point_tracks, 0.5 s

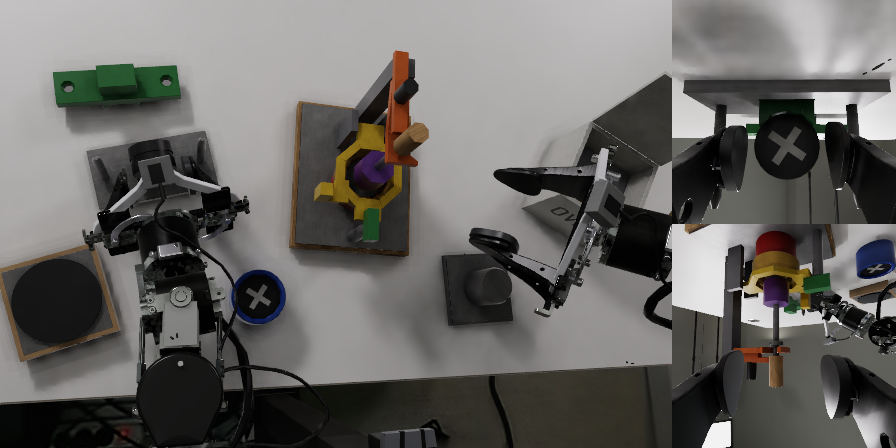R 153 -17 578, -88 -33 34, -43 86 -27, 64. L -200 -58 660, -35 -70 62, -93 22 -29, 60. Camera 707, 25 -17 -95
0: (620.5, 248.6, 0.536)
1: (507.4, 170.4, 0.589)
2: (476.6, 244.0, 0.566)
10: (177.0, 249.8, 0.585)
11: (120.1, 178.7, 0.649)
12: (193.0, 165.1, 0.671)

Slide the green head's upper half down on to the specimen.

0: (620.4, 248.7, 0.536)
1: (507.4, 170.3, 0.589)
2: (476.4, 244.3, 0.566)
10: (179.6, 259.2, 0.555)
11: (118.6, 182.2, 0.617)
12: (196.5, 167.7, 0.640)
